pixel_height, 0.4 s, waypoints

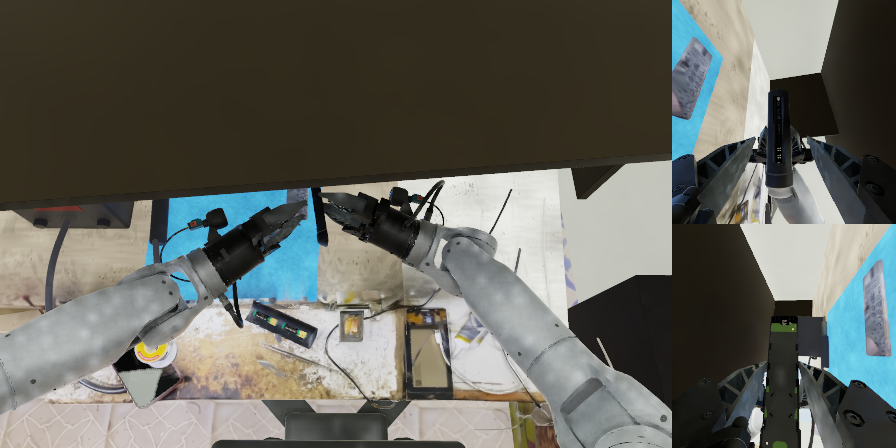R -19 705 326, -92 -15 36, -14 99 5, 34. L -52 697 299, 80 8 59, 15 -99 -6, 61. Camera 837, 0 93 38, 100 0 0

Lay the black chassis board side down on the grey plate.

R324200133500500501466 L315216135499500500501
